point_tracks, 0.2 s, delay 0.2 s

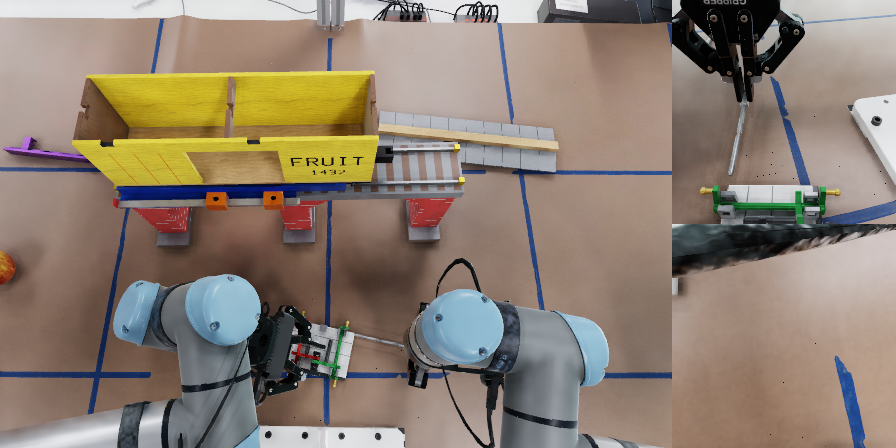R 135 212 745, -1 34 94, -22 92 -33, 8. L -36 227 730, 68 39 62, -22 92 -34, 41. Camera 806, 1 -35 -94
0: (429.0, 341.7, 0.632)
1: (415.8, 339.4, 0.750)
2: (413.2, 356.1, 0.740)
10: (258.2, 343.4, 0.655)
11: (310.6, 377.8, 0.719)
12: (319.0, 340.8, 0.740)

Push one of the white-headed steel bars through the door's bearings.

0: (427.3, 342.3, 0.635)
1: (414.0, 342.5, 0.751)
2: (412.1, 354.3, 0.745)
10: (258.4, 343.3, 0.655)
11: (310.7, 377.8, 0.719)
12: (319.1, 340.7, 0.740)
